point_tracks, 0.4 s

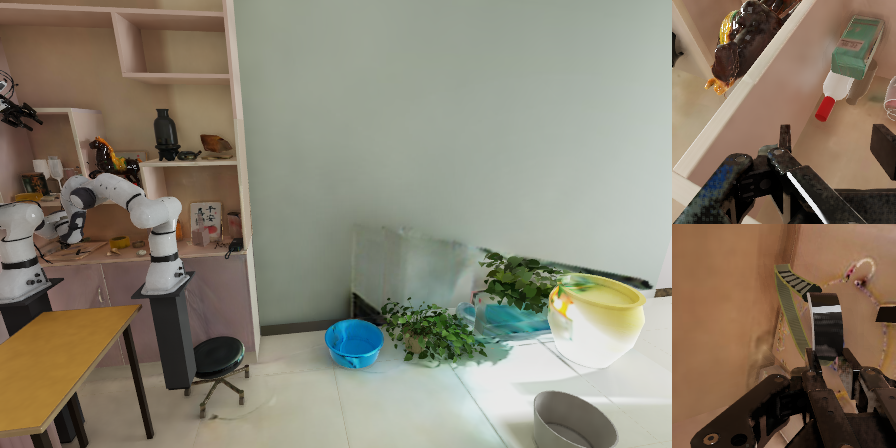R -1567 105 1895, -27 31 91, 25 94 -25, 21. L -1449 -473 1548, 34 45 83, -88 46 11, 60. Camera 711, 0 -96 -29
0: (60.1, 236.1, 1.786)
1: (70.5, 238.5, 1.900)
2: (70.8, 245.1, 1.890)
10: (5.9, 107.2, 1.449)
11: (29.2, 129.9, 1.552)
12: (42.0, 121.7, 1.543)

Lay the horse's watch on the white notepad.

0: (60.8, 237.0, 1.802)
1: (71.2, 240.9, 1.915)
2: (71.1, 244.8, 1.908)
10: (5.8, 107.2, 1.448)
11: (29.1, 130.0, 1.552)
12: (42.0, 121.7, 1.543)
